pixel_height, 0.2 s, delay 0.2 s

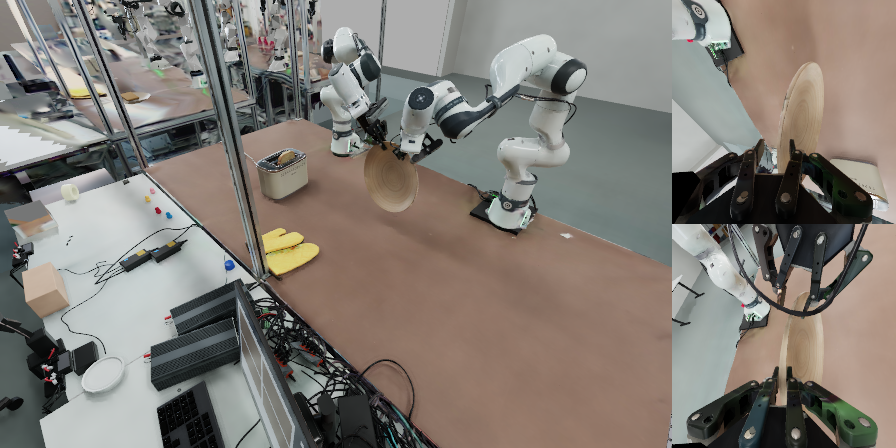R 197 565 1243, 57 82 -9, -60 34 -72, 11. L 271 556 1151, 9 78 62, -82 41 -39, 40. Camera 925, 0 61 79, 100 0 0

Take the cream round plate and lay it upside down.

R385148355502504495489 L412145431499500501499
